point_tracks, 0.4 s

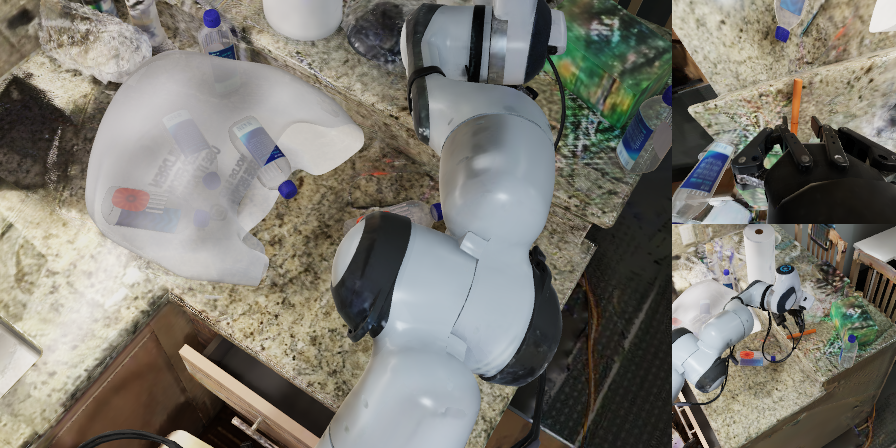R 266 -195 1157, 16 41 90, -65 -64 40, 46. Camera 1061, 0 -53 -85
0: (499.9, 61.9, 1.049)
1: (510.9, 118.0, 1.144)
2: (481.4, 95.1, 1.171)

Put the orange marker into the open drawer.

0: (498.2, 71.8, 1.072)
1: (508.8, 125.7, 1.167)
2: (479.9, 102.9, 1.193)
